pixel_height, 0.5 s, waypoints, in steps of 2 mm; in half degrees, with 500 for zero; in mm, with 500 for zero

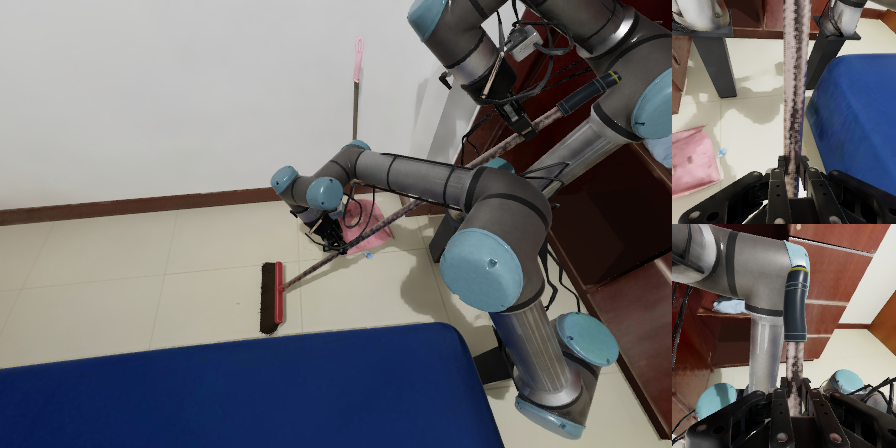R 377 400 480, 76 62 -19, -11 -16 -98, 21. L 22 838 453, 50 84 -20, -11 -16 -98, 21. Camera 1266, 0 84 54, 100 0 0

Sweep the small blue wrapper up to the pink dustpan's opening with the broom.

R450183342500490529479 L287263174500491528479
